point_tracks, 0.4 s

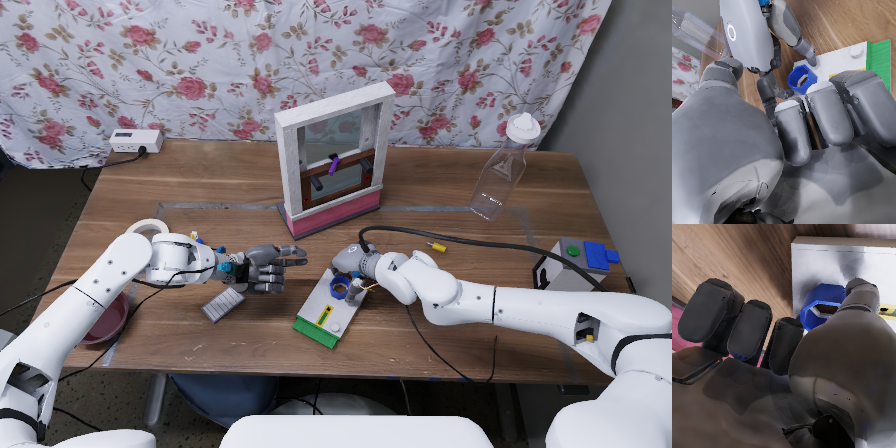R 25 152 1044, 0 64 76, 33 72 -61, 55, tips -45 -135 235, -42 -202 237, -13 -144 135, 8 -147 132, 29 -154 129. L -71 73 933, 100 -2 1, 1 58 82, 21, tips -58 150 223, -58 179 224, -25 147 126, -5 153 128, 13 161 121. Camera 968, 2 -59 -81
0: (347.2, 258.1, 0.952)
1: (341.2, 274.9, 1.067)
2: (351.9, 300.0, 1.021)
3: (-0.045, -0.135, 0.235)
4: (-0.042, -0.202, 0.237)
5: (-0.013, -0.144, 0.135)
6: (0.008, -0.147, 0.132)
7: (0.029, -0.154, 0.129)
10: (247.7, 258.7, 0.932)
11: (303.9, 262.4, 0.950)
12: (302.7, 252.7, 0.917)
13: (-0.058, 0.150, 0.223)
14: (-0.058, 0.179, 0.224)
15: (-0.025, 0.147, 0.126)
16: (-0.005, 0.153, 0.128)
17: (0.013, 0.161, 0.121)

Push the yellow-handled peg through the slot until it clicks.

0: (348.6, 253.9, 0.939)
1: (342.0, 270.4, 1.056)
2: (353.6, 297.6, 1.007)
3: (-0.046, -0.134, 0.235)
4: (-0.042, -0.204, 0.237)
5: (-0.013, -0.144, 0.134)
10: (247.7, 258.7, 0.933)
11: (304.0, 262.7, 0.951)
12: (302.6, 252.4, 0.916)
13: (-0.057, 0.151, 0.223)
